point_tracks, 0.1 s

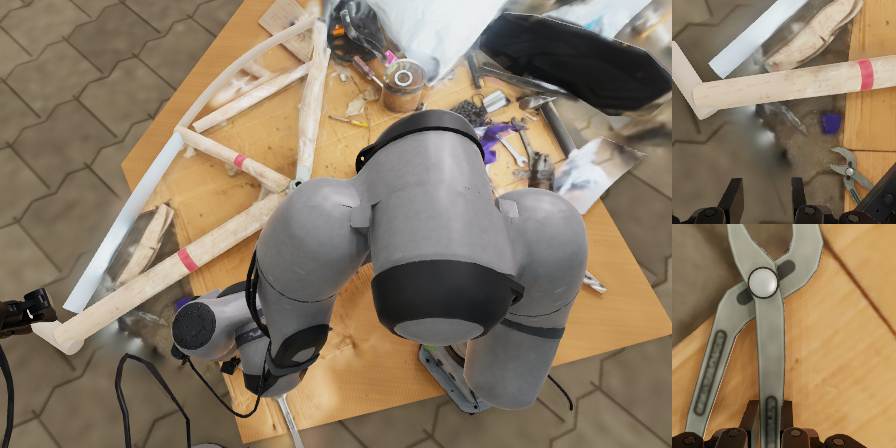R -207 275 897, 0 36 93, 26 -90 35, 16. L -441 141 576, -8 21 98, 88 -44 16, 33. Camera 951, 0 -36 -93
0: (232.3, 340.0, 0.786)
1: (242.6, 352.4, 0.891)
2: (248.0, 336.5, 0.904)
10: (-32.9, 323.3, 0.459)
11: (53.9, 311.6, 0.581)
12: (17.2, 328.9, 0.572)

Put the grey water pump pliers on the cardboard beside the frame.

0: (233.1, 339.6, 0.785)
1: (244.4, 348.5, 0.893)
2: (247.4, 339.7, 0.900)
10: (-33.0, 323.4, 0.459)
11: (53.9, 311.7, 0.580)
12: (17.0, 329.0, 0.572)
